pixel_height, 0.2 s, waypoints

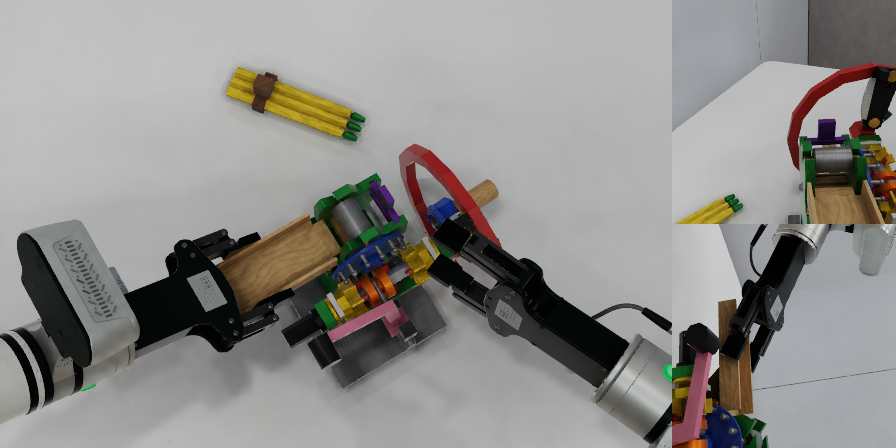R 85 714 173, -79 12 60, -2 -99 17, 54. L -63 801 181, 73 51 45, 52 1 -85, 47. Camera 935, 0 96 27, 100 0 0

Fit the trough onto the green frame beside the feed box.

R454257221499500501501 L252271129500497500454
